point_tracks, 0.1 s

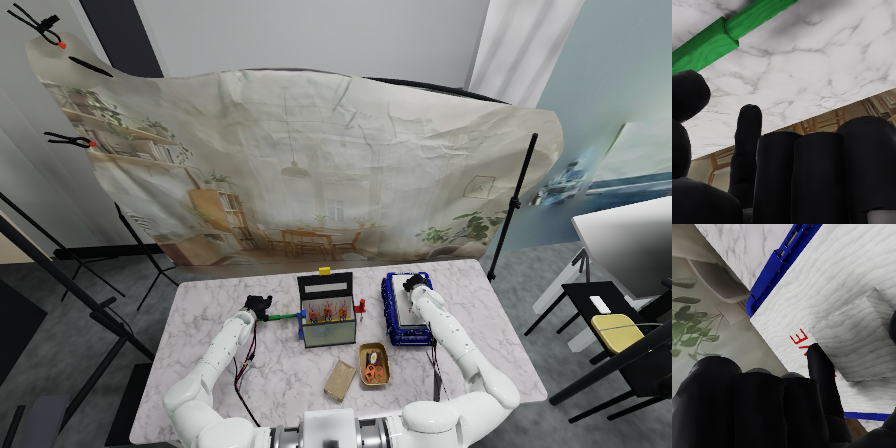R 347 305 1308, 22 68 69, 0 71 -70, 49, tips -28 -123 202, -15 -184 198, -30 -137 94, -13 -136 82, 2 -128 80. L -319 403 1394, 32 64 70, -13 -70 70, 32, tips -35 146 187, -25 178 183, -29 139 86, -18 136 76, 1 131 70. Camera 1337, -2 -70 -71
0: (415.6, 279.4, 1.225)
1: (415.2, 288.1, 1.332)
2: (418.2, 302.1, 1.284)
3: (-0.028, -0.123, 0.202)
4: (-0.015, -0.184, 0.198)
5: (-0.030, -0.137, 0.094)
6: (-0.013, -0.136, 0.082)
7: (0.002, -0.128, 0.080)
10: (252.9, 299.6, 1.310)
11: (266.5, 306.7, 1.412)
12: (266.2, 317.1, 1.375)
13: (-0.035, 0.146, 0.187)
14: (-0.025, 0.178, 0.183)
15: (-0.029, 0.139, 0.086)
16: (-0.018, 0.136, 0.076)
17: (0.001, 0.131, 0.070)

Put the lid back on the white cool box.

0: (415.7, 279.4, 1.225)
1: (415.7, 290.3, 1.324)
2: (417.7, 299.7, 1.292)
10: (253.4, 299.6, 1.310)
11: (267.0, 306.3, 1.414)
12: (266.6, 317.4, 1.374)
13: (-0.035, 0.147, 0.187)
